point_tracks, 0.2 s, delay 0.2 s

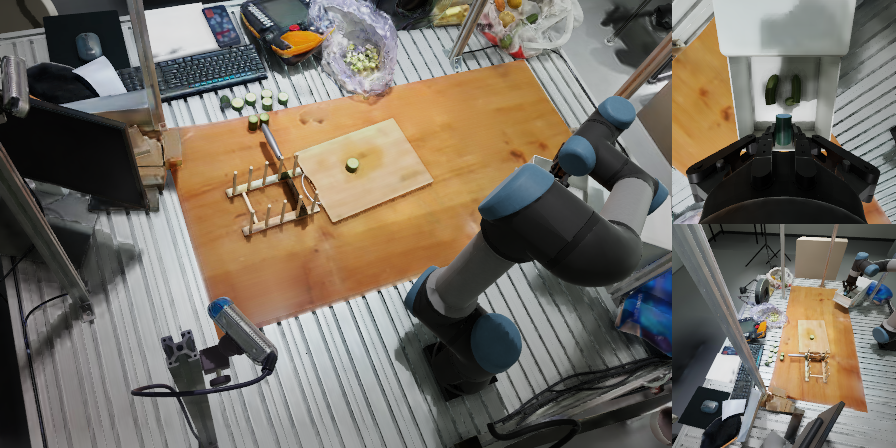R 551 -113 1468, -17 44 88, -26 84 -47, 22. Camera 1348, 16 -44 -88
0: (575.7, 154.6, 1.362)
1: (551.2, 173.4, 1.478)
2: (549.8, 186.7, 1.458)

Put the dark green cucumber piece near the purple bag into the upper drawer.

0: (568.3, 161.9, 1.392)
1: (544.8, 181.3, 1.506)
2: (543.6, 191.4, 1.491)
